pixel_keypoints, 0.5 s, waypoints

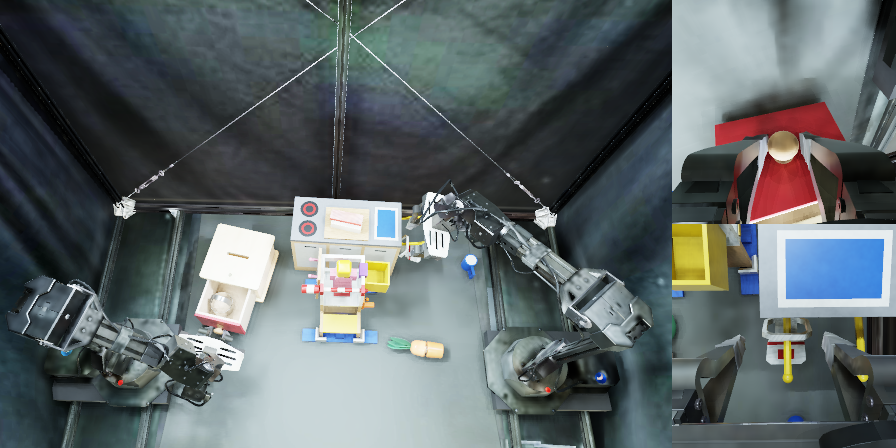R 178 39 1157, -34 38 86, 6 -90 43, 64. L -287 263 1188, -11 -13 99, -93 -33 -15, 23. Camera 1245, 2 -44 -90

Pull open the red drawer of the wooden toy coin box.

R601497500575553499575500501 L374693497369659497392670499
